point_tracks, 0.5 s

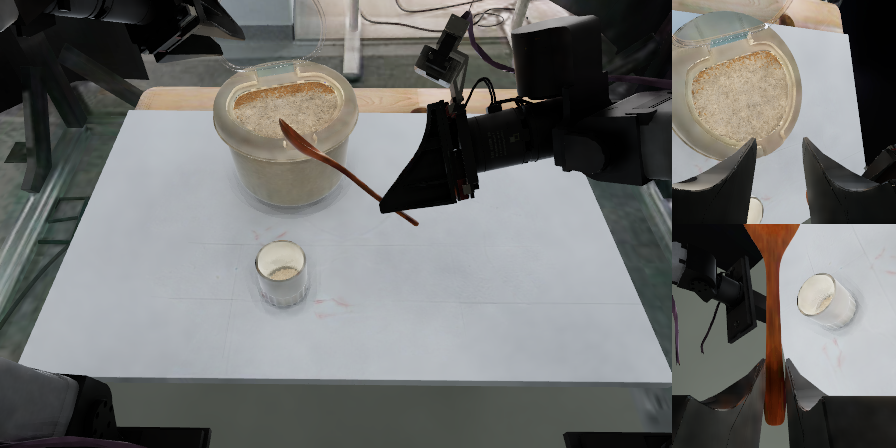R 58 -28 507, -96 19 21, 18 -16 97, 14. L -126 -208 522, 52 -25 82, 78 -25 -57, 34. Camera 563, 1 -62 -79
0: (505.9, 174.4, 0.482)
1: (389.1, 199.9, 0.491)
2: (391.2, 196.5, 0.524)
10: (125.5, 25.3, 0.424)
11: (237.7, 23.5, 0.507)
12: (206.1, 46.8, 0.537)

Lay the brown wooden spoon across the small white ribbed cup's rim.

0: (439.1, 187.3, 0.497)
1: (346.0, 235.1, 0.547)
2: (347.6, 223.3, 0.561)
10: (114.4, 16.0, 0.429)
11: (218.5, 19.2, 0.522)
12: (183.1, 39.0, 0.547)
